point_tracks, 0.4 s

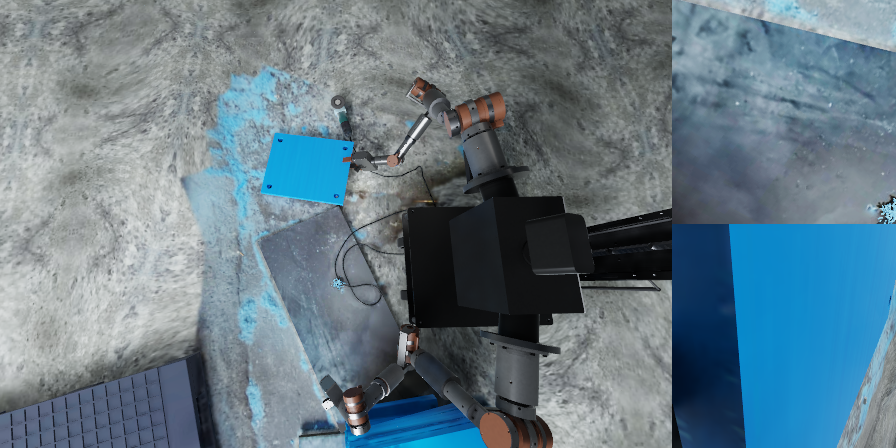R 68 -331 1527, -85 -5 53, -50 -26 -82, 68. L -18 606 1034, -30 19 93, -59 -80 -3, 72. Camera 1497, 0 -21 -98
0: (368.5, 161.5, 1.463)
1: (352.2, 166.5, 1.563)
2: (344.6, 159.4, 1.491)
10: (341.3, 401.6, 0.922)
11: (323.5, 378.7, 1.033)
12: (338.4, 398.4, 1.035)

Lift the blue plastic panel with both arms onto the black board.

0: (369.9, 160.8, 1.451)
1: (351.2, 164.4, 1.537)
2: (346.0, 158.3, 1.473)
10: (341.3, 401.6, 0.921)
11: (323.6, 378.8, 1.032)
12: (338.3, 398.3, 1.035)
